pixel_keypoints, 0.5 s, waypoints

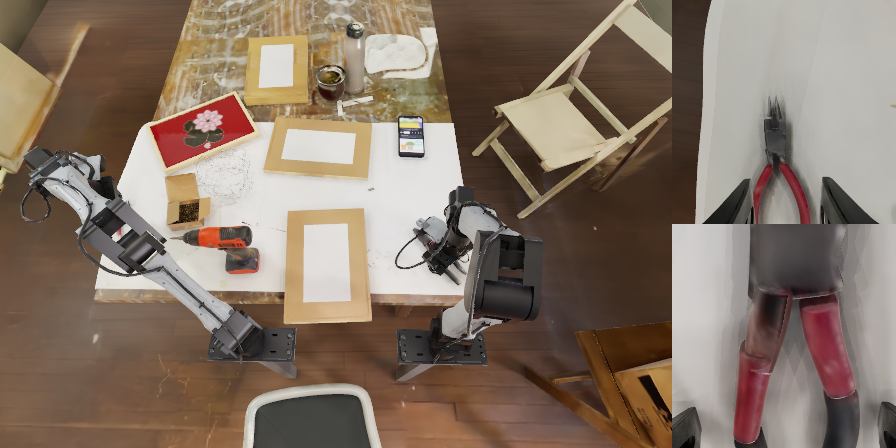R 290 96 981, 3 47 88, 79 -55 27, 85. L -614 -73 998, -6 7 100, 97 -23 8, 34. Camera 933, -2 -46 -89

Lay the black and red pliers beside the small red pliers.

R619524503602558513611547493 L251450500286458500270464500
